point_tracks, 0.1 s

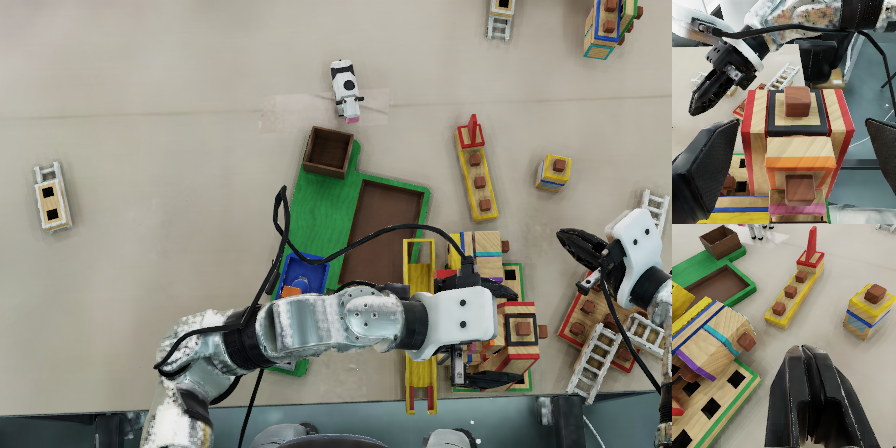R 275 17 883, -61 -49 63, 78 -54 33, 2. L 179 115 750, 94 13 31, -2 94 -33, 79. Camera 928, 0 -31 -95
0: (652.9, 292.7, 0.808)
1: (559.2, 242.8, 0.879)
2: (571.3, 233.1, 0.887)
10: (404.2, 326.2, 0.712)
11: (514.4, 386.0, 0.734)
12: (508.5, 289.0, 0.767)

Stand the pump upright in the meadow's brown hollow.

0: (653.0, 292.5, 0.808)
1: (559.0, 243.0, 0.879)
2: (571.8, 232.7, 0.887)
10: (411.7, 325.7, 0.715)
11: (521.4, 384.4, 0.737)
12: (514.7, 287.4, 0.770)
